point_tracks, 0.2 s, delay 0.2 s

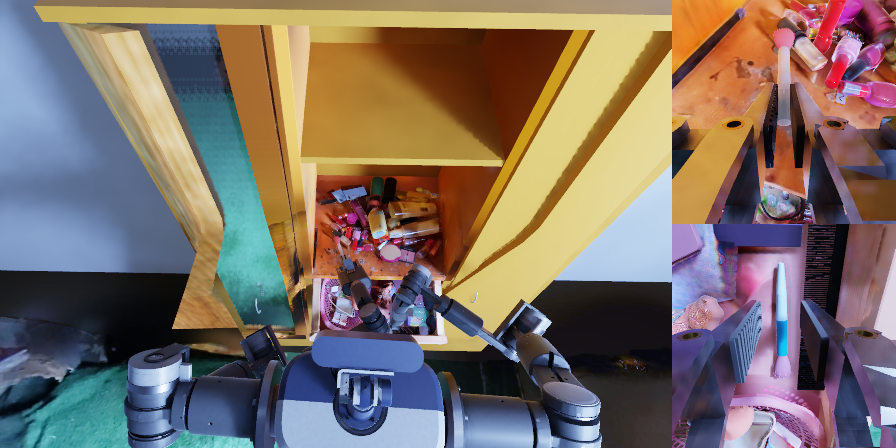R 196 330 1408, 1 40 92, -1 92 -40, 29. L 28 122 1390, -18 -34 92, 95 -29 8, 9. Camera 1254, 1 -56 -83
0: (396.3, 311.7, 1.298)
1: (391.8, 311.6, 1.418)
2: (392.4, 325.7, 1.399)
10: (351.8, 275.6, 1.279)
11: (348.2, 258.2, 1.391)
12: (340.2, 260.7, 1.389)

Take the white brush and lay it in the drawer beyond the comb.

0: (396.3, 311.7, 1.298)
1: (391.8, 311.4, 1.418)
2: (392.5, 326.0, 1.398)
10: (352.1, 274.5, 1.268)
11: (347.5, 257.3, 1.379)
12: (341.5, 259.2, 1.378)
